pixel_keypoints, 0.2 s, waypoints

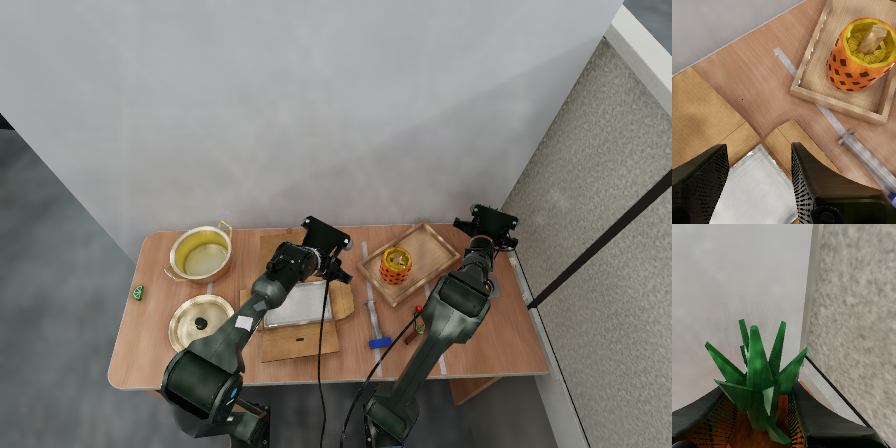R 424 -9 1096, 38 -43 82, 91 35 -24, 30. L -22 90 927, 26 10 96, 86 44 -28, 41. Camera 1001, 0 -56 -83

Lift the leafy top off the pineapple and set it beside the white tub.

R647529516645497511653501517 L488551508513562506494546506
